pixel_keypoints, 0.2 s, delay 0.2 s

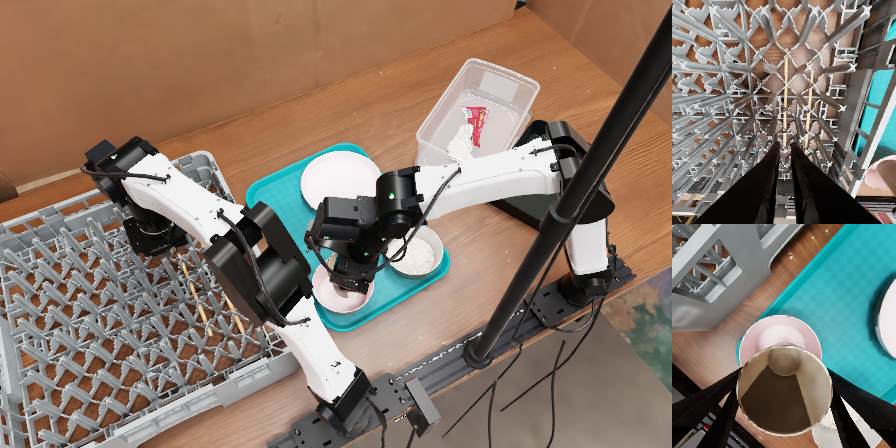R 19 82 936, -27 45 85, 24 -82 51, 75. L -289 44 899, -4 49 87, 89 -38 26, 13. Camera 941, 0 -54 -84

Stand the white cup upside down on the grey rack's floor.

R533482434501552445509515428 L321485493352527497330541496
